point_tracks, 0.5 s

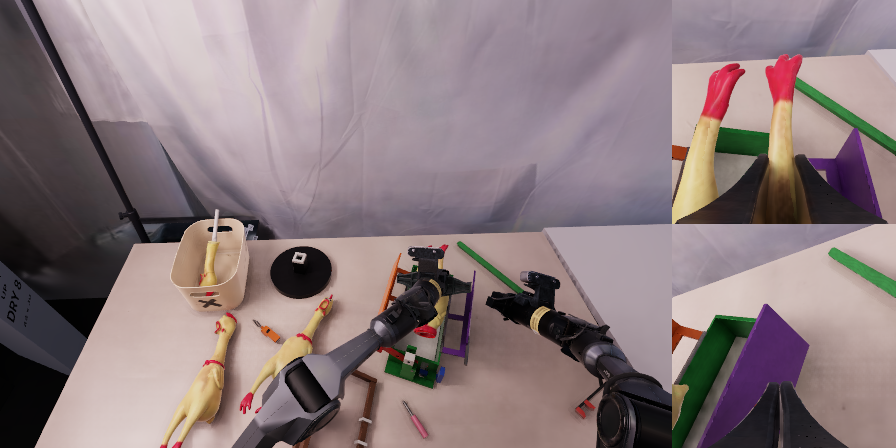R 385 174 839, -26 -15 95, 92 25 29, 0. L 252 121 862, 46 -15 88, 89 5 -46, 15. Camera 894, -2 -70 -71
0: (538.3, 317.6, 0.725)
1: (494.3, 296.3, 0.836)
2: (501.0, 297.9, 0.842)
10: (427.8, 289.0, 0.757)
11: (446.5, 274.4, 0.854)
12: (431.9, 272.7, 0.870)

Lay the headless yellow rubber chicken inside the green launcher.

0: (538.2, 317.6, 0.725)
1: (494.3, 296.3, 0.836)
2: (500.9, 297.9, 0.842)
10: (428.6, 290.2, 0.759)
11: (444.2, 275.2, 0.859)
12: (435.9, 274.1, 0.869)
